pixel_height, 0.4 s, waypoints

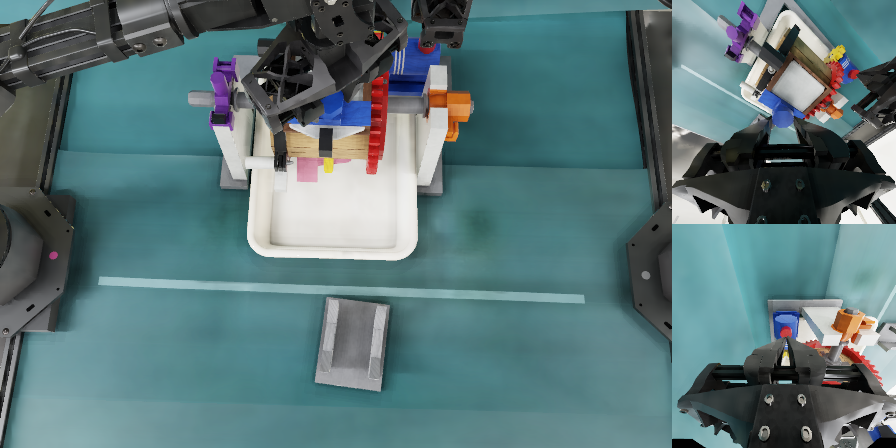R 109 622 451, 0 100 0, -3 0 -100, 0. L -15 536 300, 0 100 8, 82 -4 57, 33. Camera 785, -1 95 30, 100 1 0

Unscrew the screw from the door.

R431027163500500500500 L326097251502419493489
